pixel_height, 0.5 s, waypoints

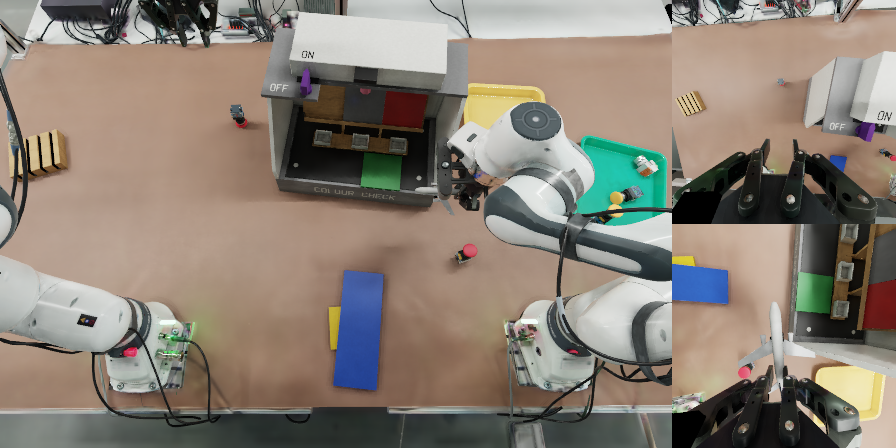R 286 808 379, 0 99 14, 3 -14 99, 15. L -281 555 589, -4 100 -2, 100 4 -2, 37. Camera 1042, -1 94 35, 100 1 0

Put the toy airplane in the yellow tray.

R512159218500487500485 L287046485501510495497
